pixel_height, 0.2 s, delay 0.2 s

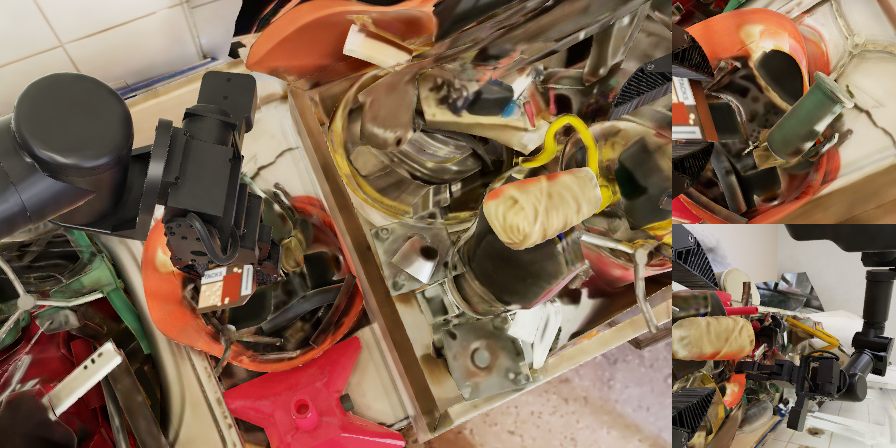R 259 502 264, -90 26 -34, -35 0 94, 84. L -114 687 221, -4 100 0, 100 4 -8, 55. Camera 792, 0 93 37, 100 0 0

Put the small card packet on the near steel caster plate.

R637156289500500500501 L253259191511523494459
